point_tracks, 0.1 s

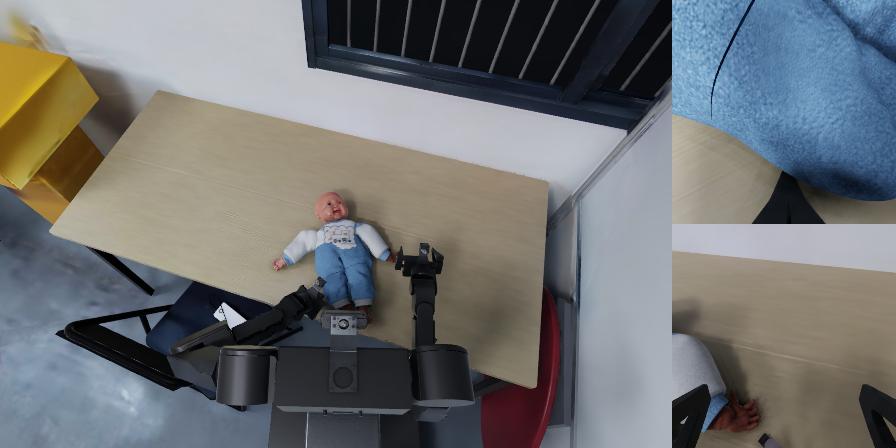R 266 87 1300, 5 -62 78, 100 4 -3, 99. L -49 251 1358, 51 -5 86, 69 61 -38, 0. Camera 1321, -2 -50 -87
0: (421.2, 277.0, 1.206)
1: (398.7, 249.7, 1.301)
2: (435.2, 251.4, 1.298)
10: (301.1, 304.6, 1.255)
11: (323.7, 298.9, 1.354)
12: (319.8, 295.0, 1.361)

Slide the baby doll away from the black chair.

10: (318.7, 306.5, 1.242)
11: (342.2, 298.8, 1.336)
12: (338.1, 294.8, 1.344)
